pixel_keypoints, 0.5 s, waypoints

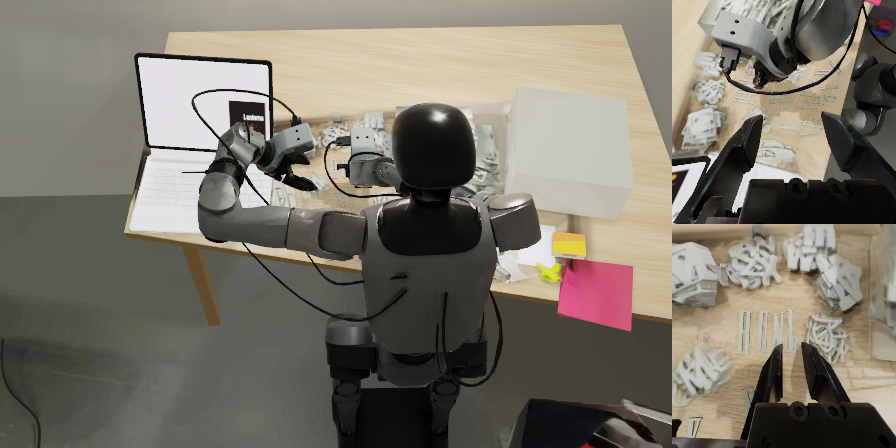R 53 -110 1540, -2 -7 100, 100 -3 2, 19. L -53 -95 1385, 69 29 66, 20 80 -56, 60. Camera 1236, 0 -55 -83

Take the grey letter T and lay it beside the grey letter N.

R528415483514416484535416485 L426394500477453499469401501
